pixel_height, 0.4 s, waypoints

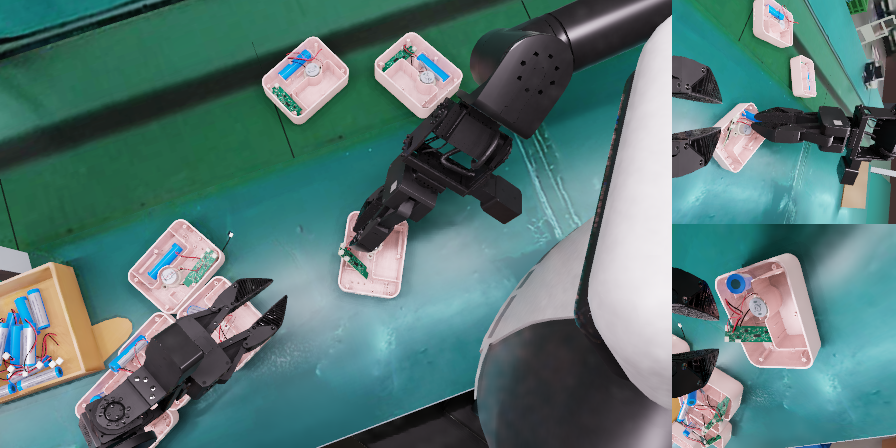R 32 851 139, -49 79 -36, -19 -51 -84, 28. L -83 768 49, 62 53 58, 68 0 -73, 23. Camera 943, 0 98 18, 100 0 0

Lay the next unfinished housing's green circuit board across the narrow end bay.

R345249059499500502501 L273294175500500500501
